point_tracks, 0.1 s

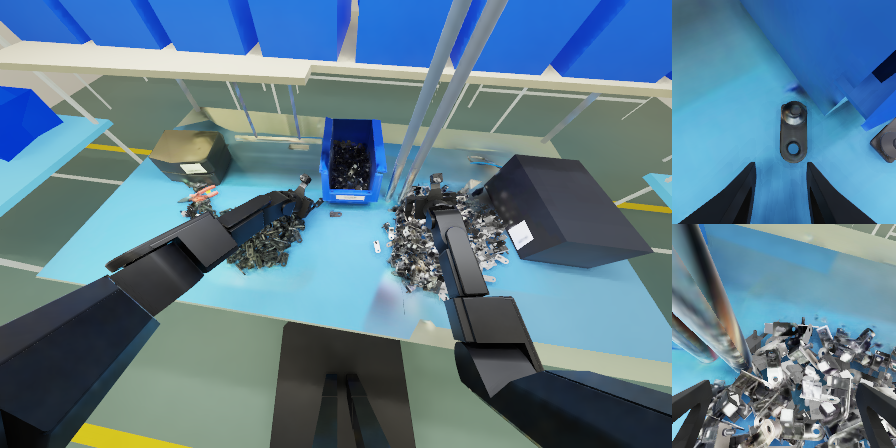R 299 -87 639, 10 -47 88, 99 -8 -15, 100. L -99 -77 726, 44 -8 90, 79 51 -34, 34. Base. Camera 619, 0 -50 -87
0: (437.1, 213.0, 0.533)
1: (405.6, 200.0, 0.648)
2: (442.7, 196.5, 0.630)
10: (289.9, 203.5, 0.619)
11: (315.6, 207.3, 0.717)
12: (305.2, 200.7, 0.735)
base: (0.000, 0.000, 0.000)

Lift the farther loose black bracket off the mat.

0: (437.1, 213.1, 0.533)
1: (405.6, 200.1, 0.648)
2: (442.7, 196.6, 0.630)
10: (291.4, 203.3, 0.624)
11: (316.7, 207.1, 0.722)
12: (306.4, 200.6, 0.740)
